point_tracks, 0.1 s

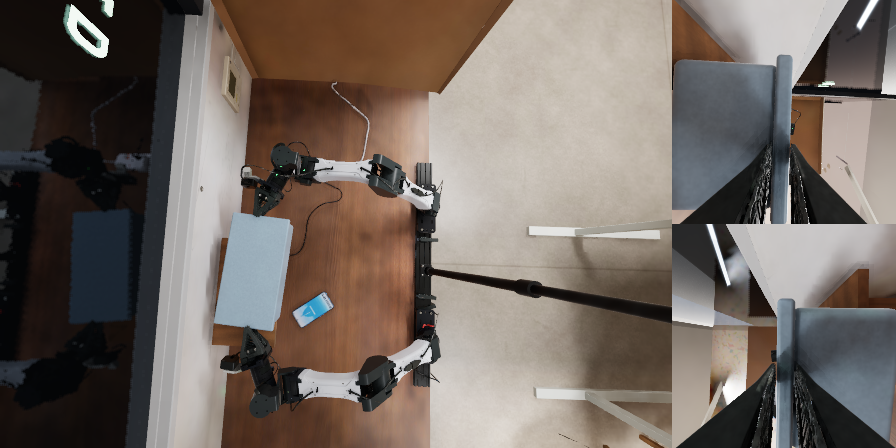R -239 -34 830, -48 87 -12, 0 14 99, 18. L -256 313 792, -33 -94 7, -1 -7 -100, 18. Camera 1122, 0 -11 -99
0: (277.8, 179.7, 0.844)
1: (256.4, 211.8, 0.811)
2: (259.9, 214.0, 0.848)
10: (261.4, 370.6, 0.783)
11: (246.6, 332.6, 0.773)
12: (251.0, 328.4, 0.811)

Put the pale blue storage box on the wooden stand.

0: (277.8, 180.8, 0.850)
1: (257.6, 213.4, 0.827)
2: (259.6, 214.6, 0.846)
10: (261.4, 370.5, 0.788)
11: (246.9, 332.0, 0.786)
12: (249.2, 329.8, 0.806)
